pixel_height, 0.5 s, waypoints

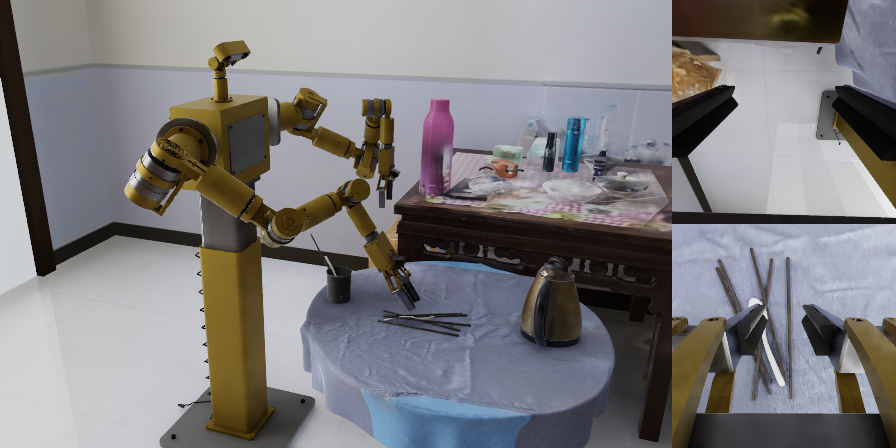R 227 836 1619, 53 83 -18, -38 5 -92, 38. L 191 738 2237, 1 100 0, -33 0 -94, 91. Camera 920, 0 34 94, 100 0 0

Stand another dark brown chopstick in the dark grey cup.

R416309067497498499501
